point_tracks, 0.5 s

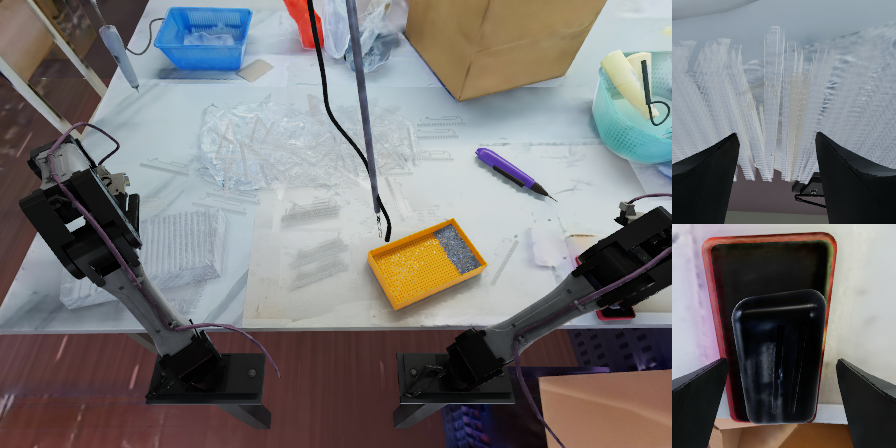R 633 130 880, -4 23 97, 100 -1 4, 81. L -473 48 866, 2 57 82, 97 -21 12, 57. Camera 838, 0 -54 -84
0: (659.2, 275.6, 0.764)
1: (592.9, 281.4, 0.878)
2: (636.0, 280.9, 0.882)
10: (96.1, 213.9, 0.767)
11: (142.2, 241.7, 0.870)
12: (106.3, 249.1, 0.861)

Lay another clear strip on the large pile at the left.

0: (674.7, 265.6, 0.729)
1: (603.5, 273.3, 0.844)
2: (648.9, 272.8, 0.847)
10: (106.6, 205.0, 0.722)
11: (152.7, 239.0, 0.821)
12: (116.0, 238.9, 0.821)
